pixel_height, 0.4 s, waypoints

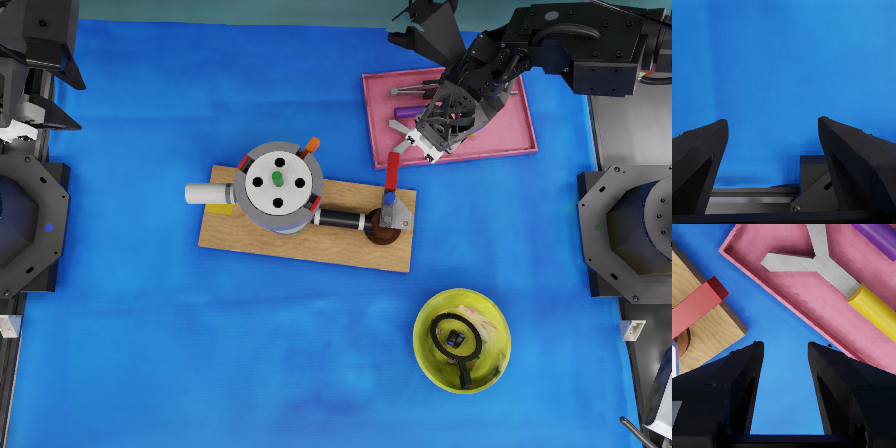R 154 567 245, -15 99 -2, 69 12 71, 24. L -295 505 251, 25 97 -1, 2 -2 -100, 47. Camera 668, 3 98 21, 100 -3 0

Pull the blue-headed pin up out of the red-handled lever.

R428147110493554493501 L073104163500500500501
